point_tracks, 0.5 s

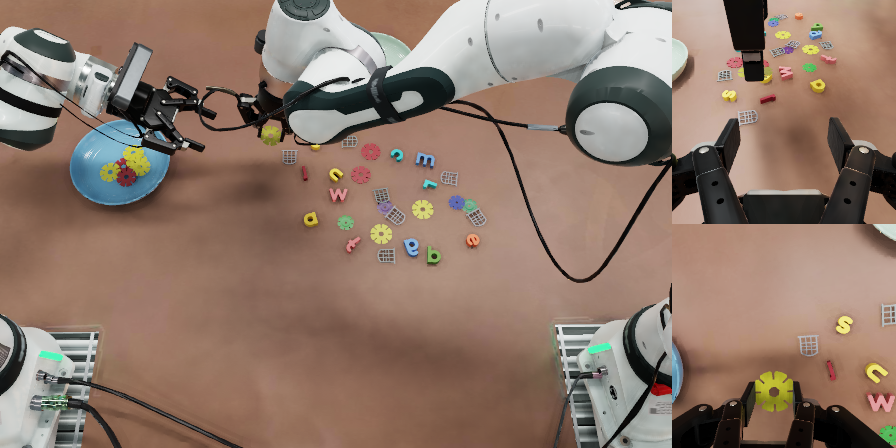R -121 -170 1127, -22 36 91, 97 19 16, 39. L -236 -169 1104, 88 35 32, -21 89 -41, 70. Camera 1083, 0 -42 -91
0: (280.1, 97.7, 1.018)
1: (255.9, 129.5, 1.122)
2: (287.0, 136.2, 1.132)
10: (142.7, 104.5, 1.066)
11: (199.7, 152.4, 1.085)
12: (214.2, 111.9, 1.122)

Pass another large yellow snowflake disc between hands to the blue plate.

0: (273.2, 92.1, 0.967)
1: (252.5, 126.2, 1.071)
2: (263.3, 129.9, 1.075)
10: (176.6, 102.9, 1.051)
11: (235.2, 149.0, 1.063)
12: (248.5, 107.9, 1.100)
